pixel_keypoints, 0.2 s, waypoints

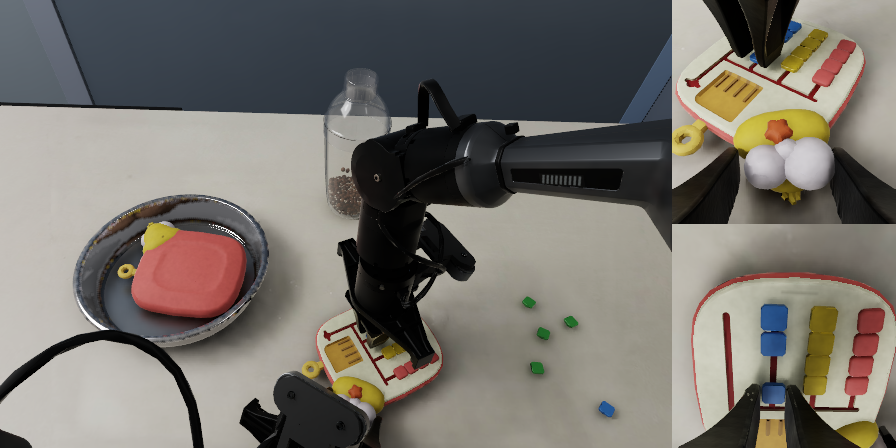R 44 127 532, -6 71 70, 45 65 -62, 13. L 13 201 478, 41 -17 90, 86 39 -32, 53. Camera 509, 4 -68 -73

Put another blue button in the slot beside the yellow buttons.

R566558513545646504553666519 L455881500526796514499771487
